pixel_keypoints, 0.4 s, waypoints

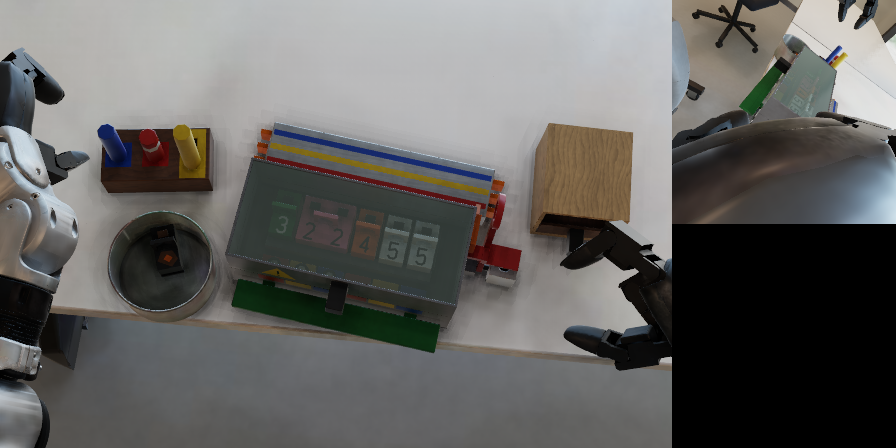R 200 60 887, -92 2 39, -12 -97 -23, 51, tips -31 49 136, -32 107 128, -56 38 53. L -241 -86 931, 50 1 87, -39 -89 23, 51, tips 31 50 129, 33 110 127, 58 42 50. Camera 1020, 0 -30 -95

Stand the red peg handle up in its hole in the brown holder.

done
